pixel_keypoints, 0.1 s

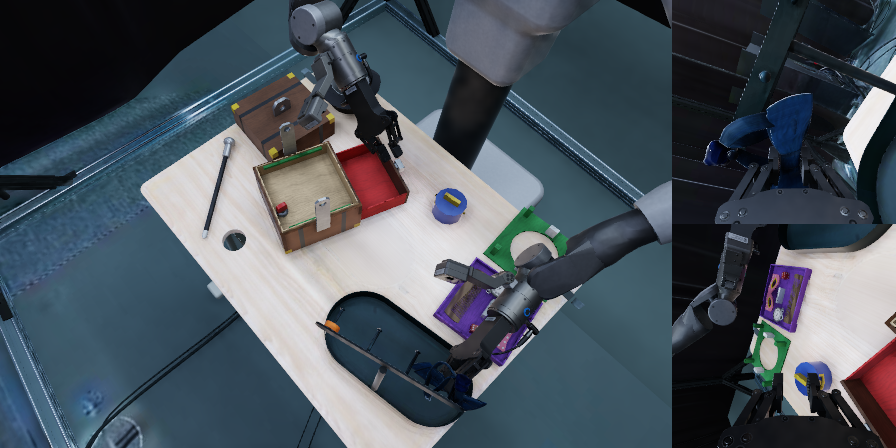R 99 -128 826, 50 84 21, -62 17 77, 22. L 171 248 703, -71 65 -29, -22 19 96, 19. Camera 879, 0 -45 -90

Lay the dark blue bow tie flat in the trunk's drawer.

R522307500564389497545401502 L658652498609733484614735510
